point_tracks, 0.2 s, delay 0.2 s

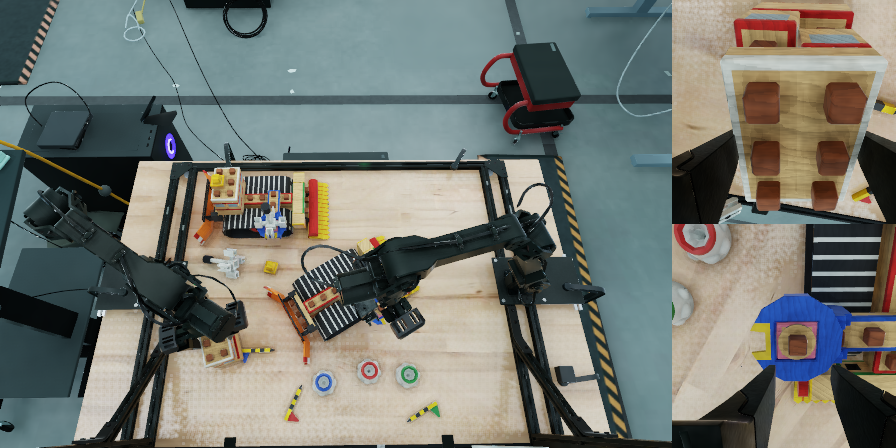R 103 166 858, -1 43 90, -50 -78 37, 30. L -271 262 890, 8 64 76, 95 -29 15, 63. Camera 1016, 0 -43 -90
0: (391.3, 285.0, 0.749)
1: (390.4, 311.4, 0.848)
2: (377.6, 291.6, 0.867)
10: (196.0, 316.4, 0.799)
11: (232.8, 335.3, 0.896)
12: (195.9, 347.7, 0.884)

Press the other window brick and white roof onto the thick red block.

0: (391.4, 285.0, 0.749)
1: (390.5, 311.5, 0.848)
2: (377.5, 291.5, 0.867)
10: (195.0, 316.9, 0.801)
11: (223.1, 338.5, 0.895)
12: (204.3, 344.5, 0.890)
